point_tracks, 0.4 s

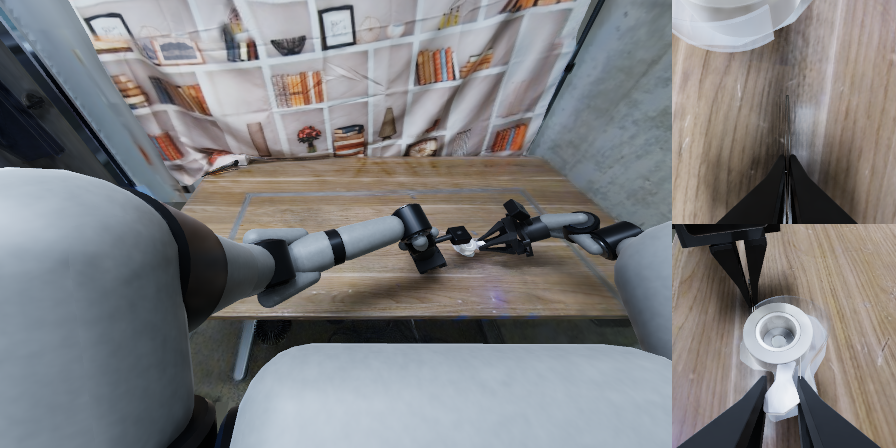R 387 55 627, -81 36 46, 8 -71 70, 19. L 261 116 649, 49 56 67, 15 71 -69, 3. Base. Camera 560, 0 -70 -71
0: (536.8, 228.8, 0.572)
1: (484.9, 250.5, 0.613)
2: (479.7, 239.0, 0.641)
10: (420.5, 244.3, 0.568)
11: (433.2, 269.8, 0.641)
12: (429.6, 262.8, 0.657)
base: (0.000, 0.000, 0.000)

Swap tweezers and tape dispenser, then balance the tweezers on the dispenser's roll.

0: (536.7, 228.7, 0.572)
1: (483.5, 247.5, 0.620)
2: (480.9, 241.7, 0.634)
10: (421.1, 244.1, 0.567)
11: (433.5, 269.1, 0.641)
12: (430.4, 263.0, 0.655)
base: (0.000, 0.000, -0.001)
